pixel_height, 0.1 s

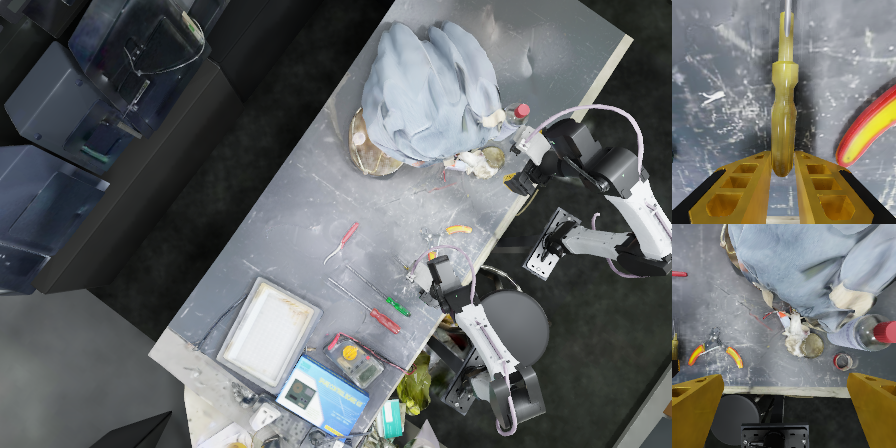R 431 1058 214, -38 90 23, 55 2 83, 94. L 270 1335 -98, -14 99 6, 61 4 79, 16. Camera 1356, 0 100 6, 100 0 0

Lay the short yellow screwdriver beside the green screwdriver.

R520161298500500500500 L428287019499498502484
